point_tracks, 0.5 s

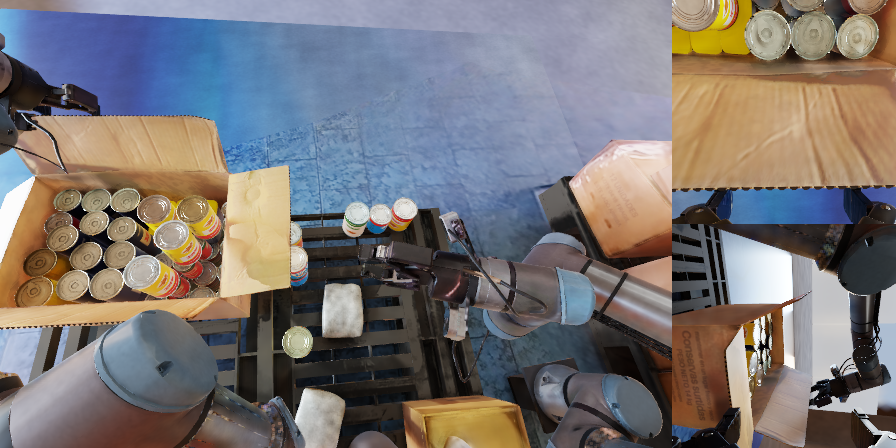R 39 60 505, -97 -15 20, -12 -43 -89, 88. L -531 -228 632, -9 -2 100, -100 2 -8, 87. Camera 1102, 7 -39 -92
0: (436.2, 274.3, 0.481)
1: (361.3, 270.6, 0.553)
2: (358.0, 248.8, 0.457)
10: (19.5, 86.7, 0.512)
11: (45.8, 111.2, 0.627)
12: (102.4, 111.9, 0.636)

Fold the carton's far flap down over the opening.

10: (1.9, 135.9, 0.481)
11: (32.6, 165.0, 0.594)
12: (92.4, 164.7, 0.603)
